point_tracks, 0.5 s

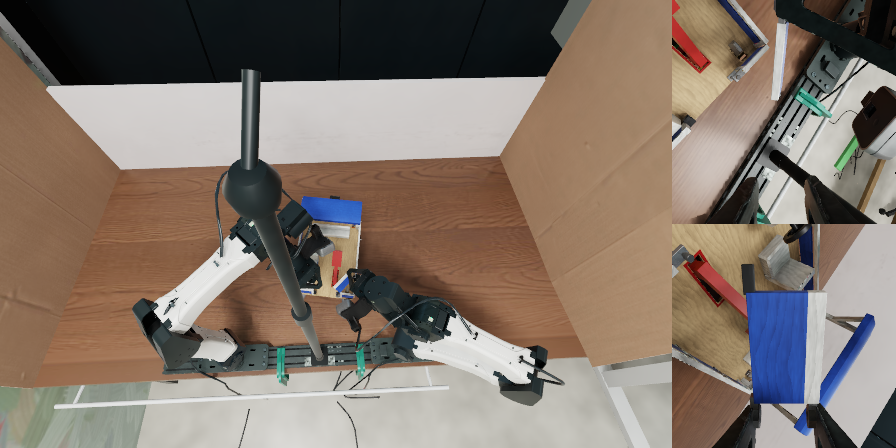R 48 138 833, -50 -33 80, -56 -58 -59, 29. L -51 142 776, 49 59 64, 55 36 -76, 26. Camera 1010, 0 -52 -86
0: (382.1, 299.5, 0.736)
1: (359.0, 280.4, 0.847)
2: (349.2, 271.4, 0.818)
10: (286.3, 256.2, 0.699)
11: (320.0, 286.3, 0.759)
12: (310.7, 277.2, 0.793)

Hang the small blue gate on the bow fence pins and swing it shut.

0: (378.0, 302.0, 0.729)
1: (349.9, 279.8, 0.828)
2: (345.3, 277.3, 0.815)
10: (286.3, 256.2, 0.699)
11: (319.8, 286.3, 0.759)
12: (310.8, 277.3, 0.793)
